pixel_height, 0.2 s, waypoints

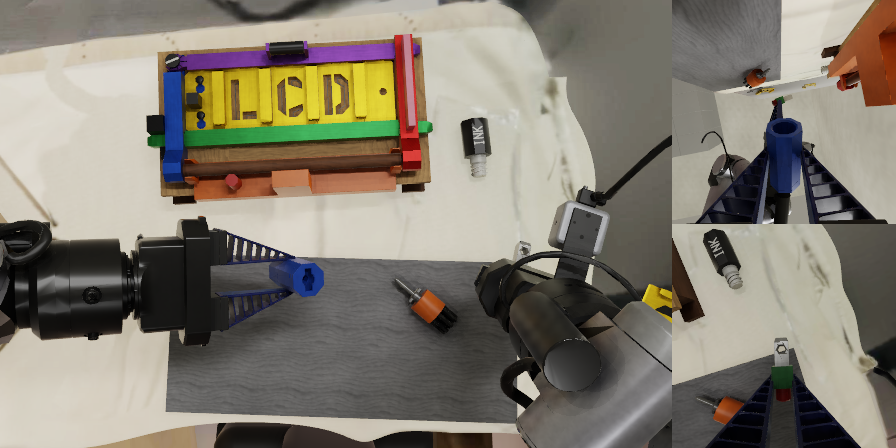R 223 672 5, 10 93 34, 95 1 -31, 20. L -36 617 8, 92 39 8, -1 -16 99, 32. Camera 749, 3 100 10, 100 -3 0

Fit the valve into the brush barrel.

R498284091497499506480 L288275131490502498468
